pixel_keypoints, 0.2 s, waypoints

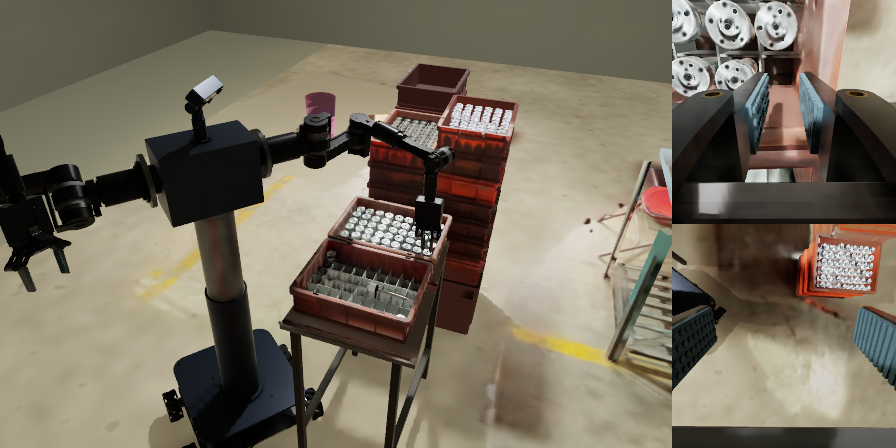R -687 140 1215, 17 93 31, -36 36 -86, 84. L 340 86 1890, 5 84 55, 93 16 -34, 21. Base. Head 45 42. Camera 1279, 0 -83 -56

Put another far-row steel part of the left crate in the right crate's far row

R198518500234572500197602500 L592498510597540509583536511 B500500502
